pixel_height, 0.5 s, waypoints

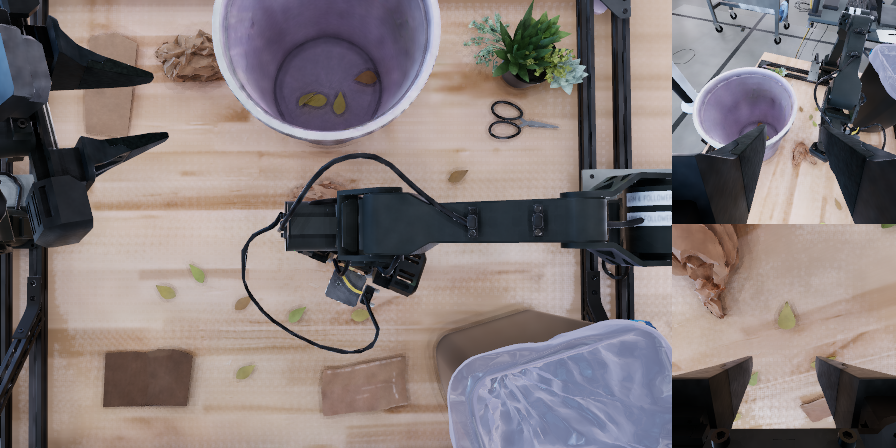R 28 789 -44, -12 94 -32, 93 -1 -38, 53. L -143 409 95, 78 60 18, 27 -6 -96, 43. Camera 856, 1 100 2, 100 -1 0

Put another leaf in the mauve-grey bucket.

R350264067500500500499 L175236340505540538501
